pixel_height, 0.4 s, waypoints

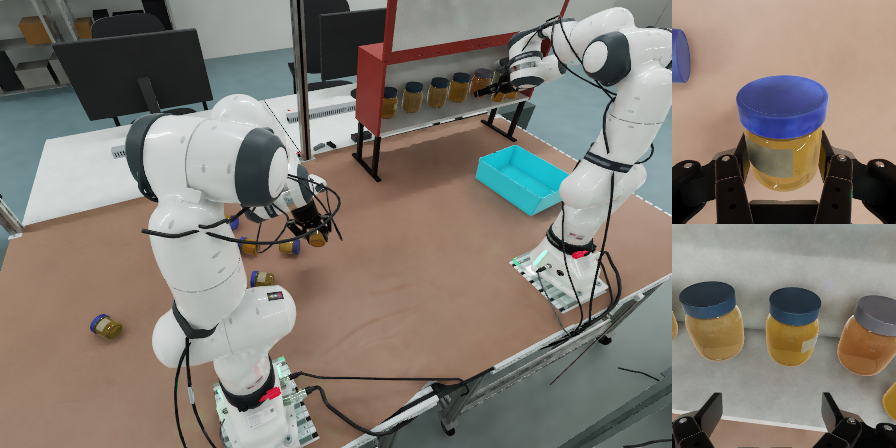R 632 623 1489, -41 56 72, 86 -4 51, 88. L -54 810 783, 28 96 2, 96 -28 -8, 53. Camera 950, 0 69 73, 100 -1 0

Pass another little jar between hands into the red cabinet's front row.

R463103333491467496500 L328202224544537464459
